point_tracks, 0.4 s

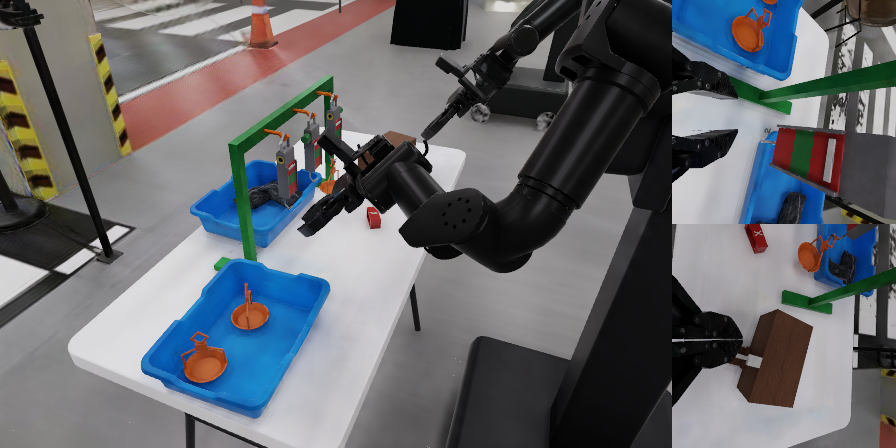R 265 -260 1368, -57 56 60, 30 -54 79, 0. L -66 2 1045, -70 53 47, 14 -55 82, 38. Camera 721, 0 -83 -57
0: (456.9, 105.2, 1.296)
1: (426.5, 135.8, 1.360)
2: (427.5, 133.2, 1.376)
10: (345.0, 194.7, 0.988)
11: (308.9, 217.9, 1.069)
12: (303.9, 232.3, 1.021)

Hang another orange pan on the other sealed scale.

10: (335.2, 210.8, 0.955)
11: (296.1, 234.9, 1.028)
12: (293.2, 251.2, 0.980)
